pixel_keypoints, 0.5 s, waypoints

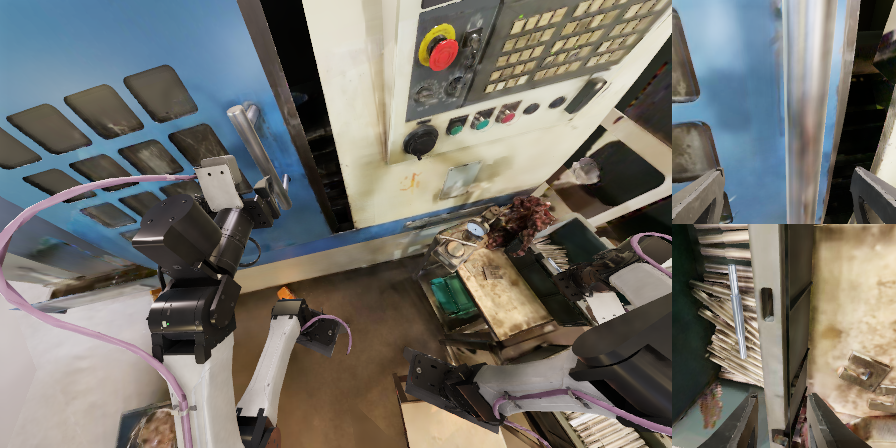R 632 160 588, 45 29 84, -84 46 29, 25. L -163 -76 421, 3 -75 66, 98 -10 -16, 65. Camera 894, -17 -43 -89

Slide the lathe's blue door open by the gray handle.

R756583501744583498721594502 L411503536444431537407441526
